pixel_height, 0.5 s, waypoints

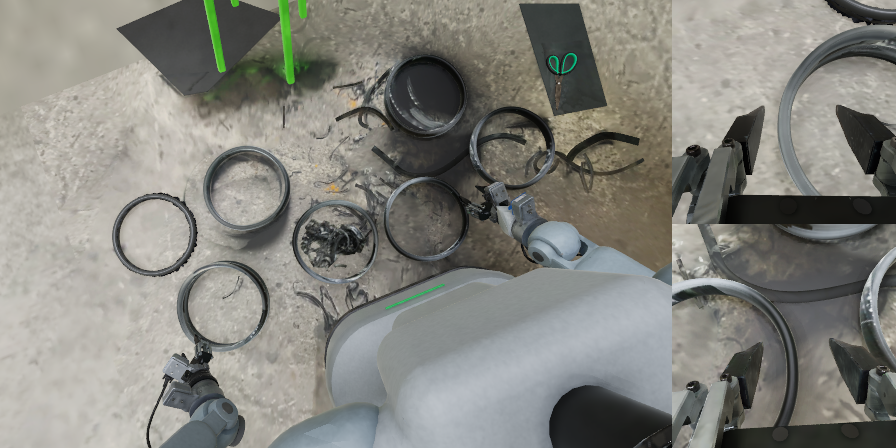R 390 1012 162, -30 81 51, 86 0 51, 56. L -383 979 -257, -49 81 32, 54 0 84, 57. Camera 1115, 1 100 7, 100 -1 0

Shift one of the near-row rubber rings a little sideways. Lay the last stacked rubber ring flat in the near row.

R469193103500500500501 L185351138500497500501
